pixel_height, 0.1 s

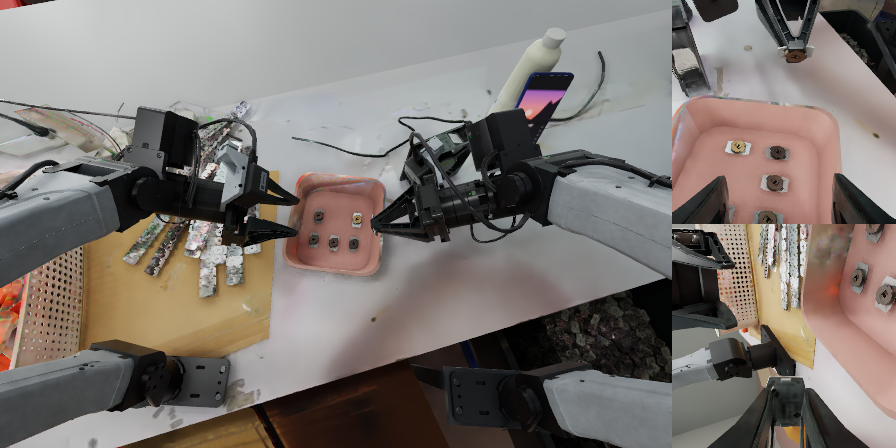R 62 415 176, -92 40 -6, 40 92 0, 16. L -78 410 188, 91 40 -1, 1 -5 -100, 51. Camera 554, -2 92 39, 100 2 0

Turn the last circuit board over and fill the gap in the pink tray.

R367206169502503523493 L295205170505501477501
